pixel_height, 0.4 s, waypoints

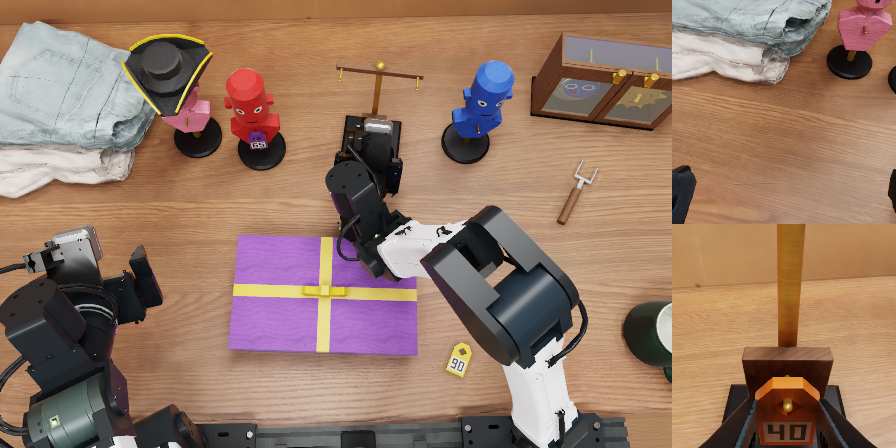R 58 816 434, 12 28 95, 99 0 -13, 27. L -293 698 192, -18 58 80, 97 -1 22, 91. Camera 899, 0 94 33, 100 0 0

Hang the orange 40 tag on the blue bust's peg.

R372135090500500502495 L105262201500500500500
